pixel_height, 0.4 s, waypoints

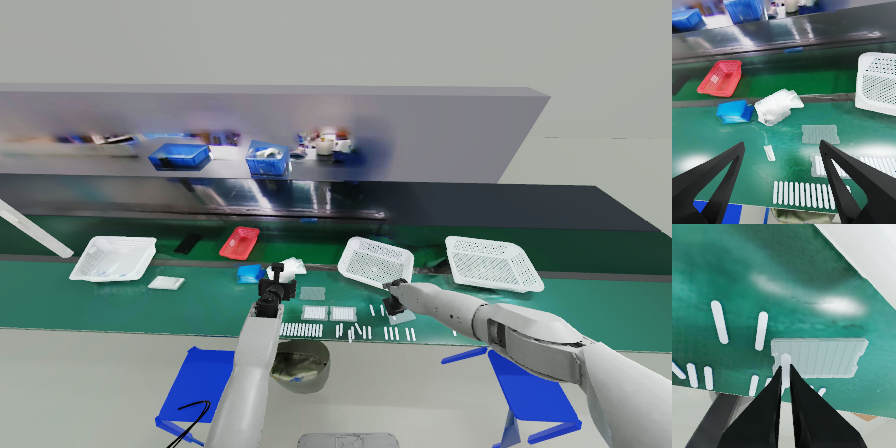R 259 971 412, 1 100 0, 97 -1 23, 9. L -222 762 446, -7 61 79, 99 12 -1, 90. Base. Camera 1012, 0 70 71, 100 0 0

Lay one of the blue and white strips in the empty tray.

R392312038500500501497 L281282250500500500499 B500500500
